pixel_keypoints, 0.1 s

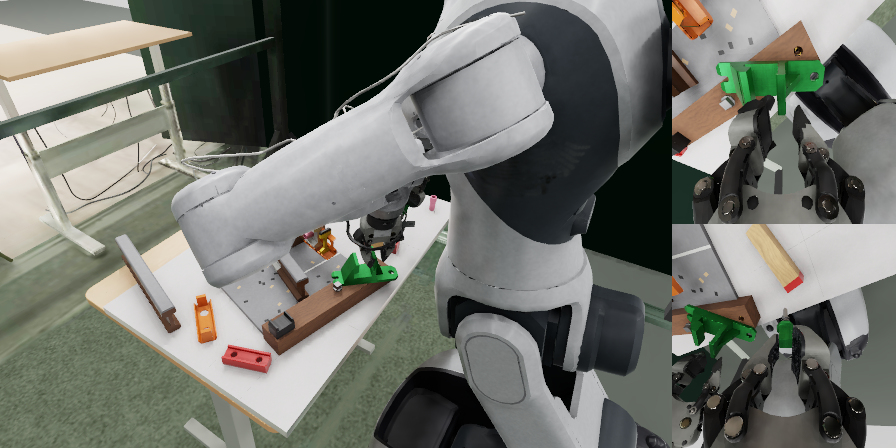R 159 -48 987, -12 83 54, 87 -17 46, 13. L 83 65 882, -3 66 75, 99 -9 12, 17. Camera 698, 0 -80 -60

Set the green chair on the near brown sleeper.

R580397500565470503572468497 L544474479557533482519537479
